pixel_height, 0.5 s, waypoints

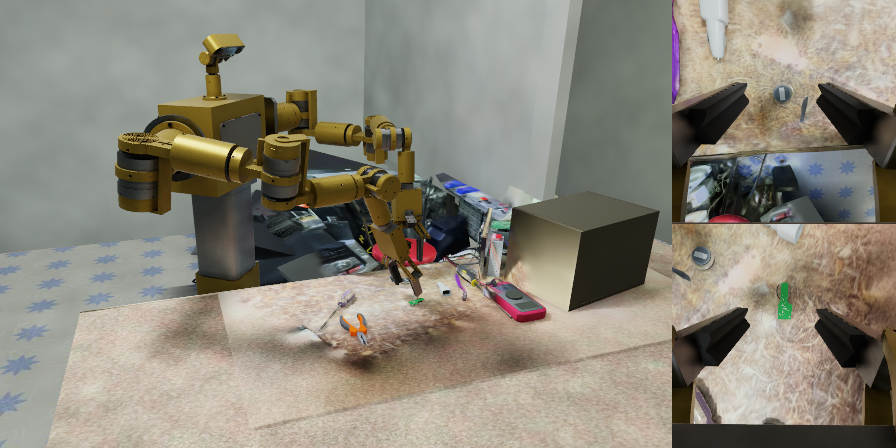R 204 693 1380, 34 91 24, 57 0 -82, 69. L 218 680 1533, 4 99 -13, -98 0 -22, 69. Camera 755, 0 34 94, 100 0 0

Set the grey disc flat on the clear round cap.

done
